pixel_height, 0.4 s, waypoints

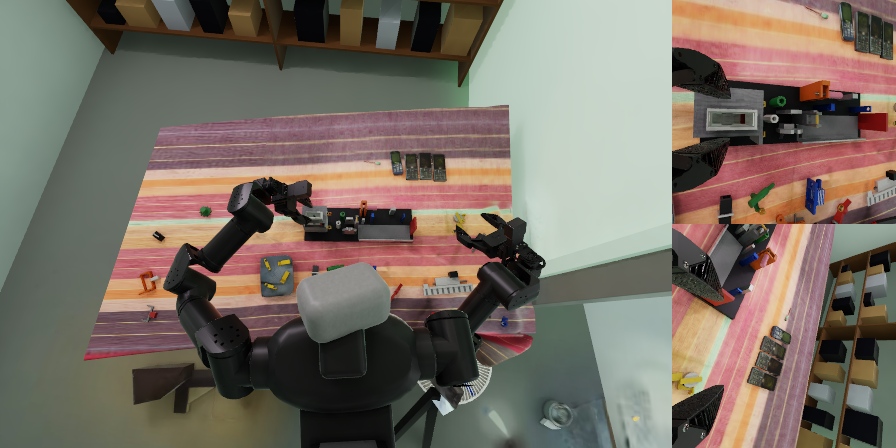R 422 1036 336, -36 56 75, 91 1 42, 92. L -111 1113 386, 50 87 -1, -2 0 -100, 46. Camera 1286, -1 96 30, 100 2 0

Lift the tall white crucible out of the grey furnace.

L313215155500500500501
